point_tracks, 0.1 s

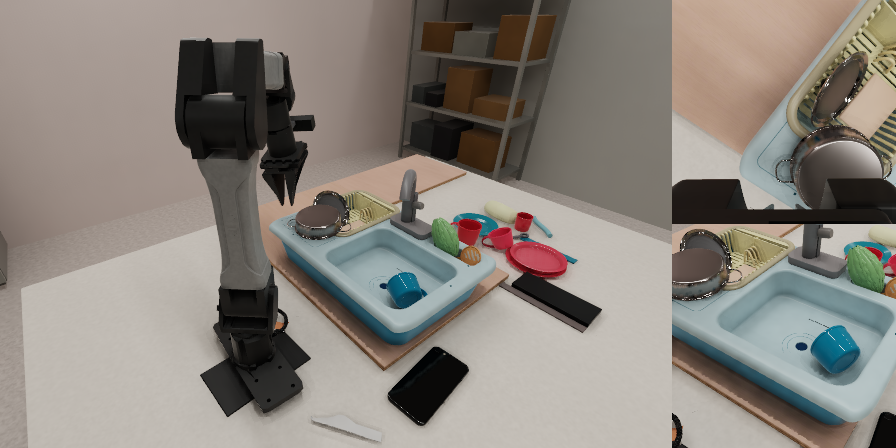R -103 -50 758, 14 77 62, 97 2 -24, 18. Camera 508, 0 -86 -51
0: (272.2, 147.8, 0.684)
1: (277.9, 199.8, 0.763)
2: (295.2, 199.9, 0.754)

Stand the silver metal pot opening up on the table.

0: (271.0, 146.8, 0.686)
1: (275.2, 199.3, 0.764)
2: (292.7, 199.6, 0.756)
